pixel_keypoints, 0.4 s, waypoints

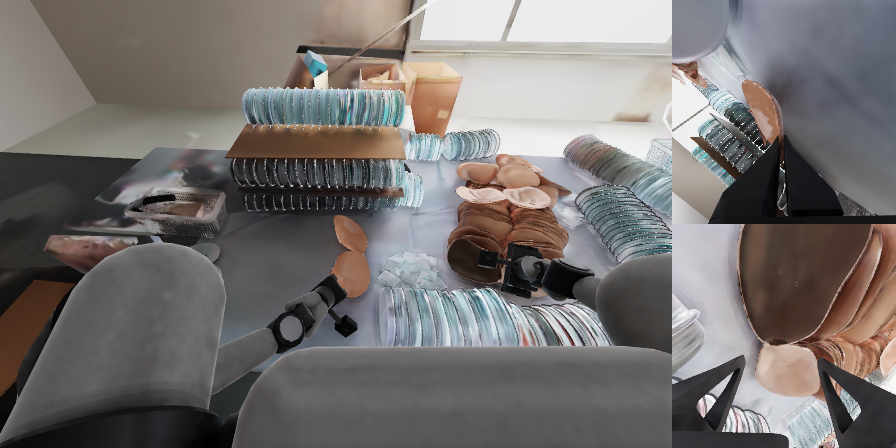R 496 138 729, 17 27 95, 29 -93 22, 88. L 0 176 718, 32 -7 94, -72 63 29, 4. Base. Camera 699, 0 -70 -71

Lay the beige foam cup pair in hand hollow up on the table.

R694564500668601499674543501 L484617509498597506502592509 B500500500
